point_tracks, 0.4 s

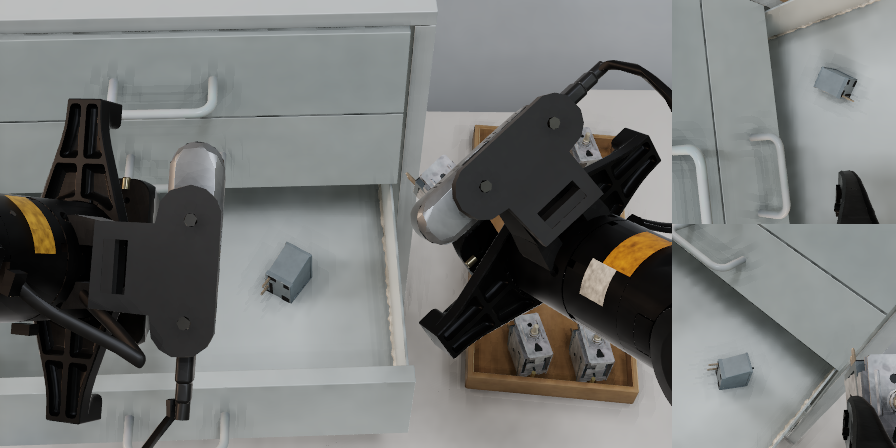R 79 -14 623, -45 -31 84, 73 -67 15, 25. L -99 21 587, 36 4 93, -6 100 -2, 32. Camera 765, 1 -60 -80
0: (602.1, 270.5, 0.522)
1: (441.4, 226.6, 0.620)
2: (495.9, 176.0, 0.626)
10: (22.9, 259.0, 0.476)
11: (156.3, 308.8, 0.587)
12: (162.6, 215.1, 0.588)

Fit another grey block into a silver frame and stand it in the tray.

0: (623.2, 186.3, 0.556)
1: (500.1, 159.7, 0.664)
2: (525.8, 144.4, 0.668)
10: (65.2, 258.2, 0.497)
11: (192.2, 310.6, 0.606)
12: (179.5, 219.8, 0.612)
